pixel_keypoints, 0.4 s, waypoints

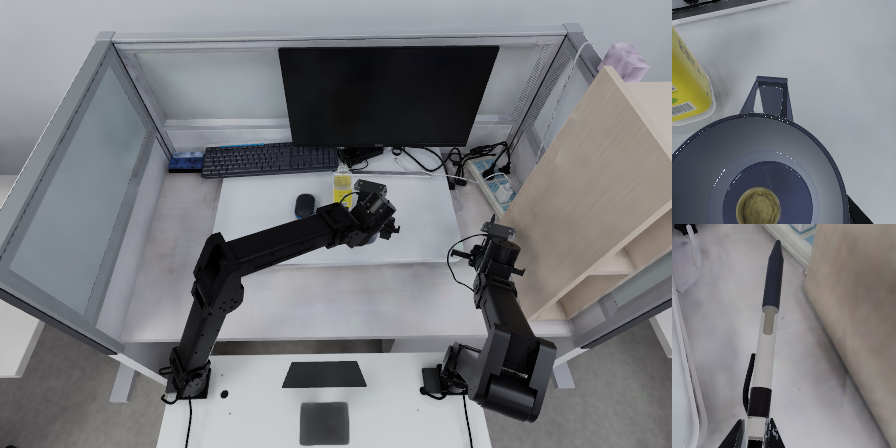R 392 73 982, 27 -27 93, 94 28 -20, 10. L 79 -13 958, 17 -18 97, 97 23 -13, 75. Camera 950, 0 -56 -83

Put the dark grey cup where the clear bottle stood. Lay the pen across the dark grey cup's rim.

R629566480618538484625540487 L460477506494484488479466497
